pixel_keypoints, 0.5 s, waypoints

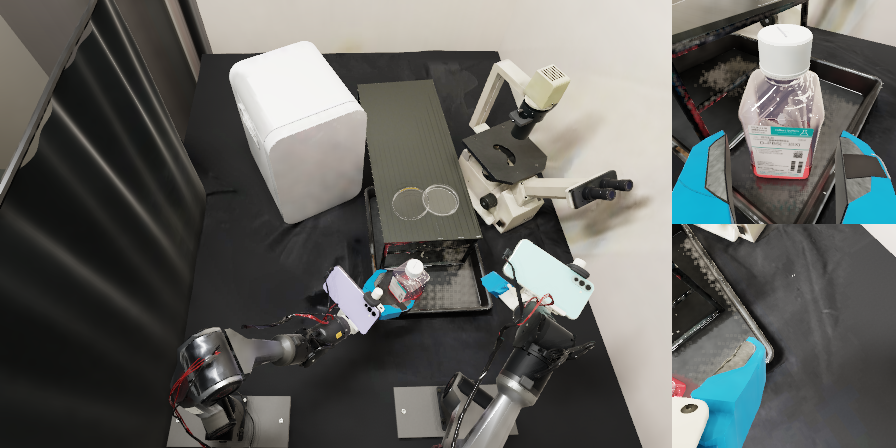R 381 142 880, 25 -9 96, 77 63 -14, 61. L 159 164 1012, 74 -30 61, 61 68 -41, 93. Camera 1052, -1 -51 -86

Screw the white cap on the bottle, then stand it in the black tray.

R679617500653576501685614500 L520634478570630479537577482
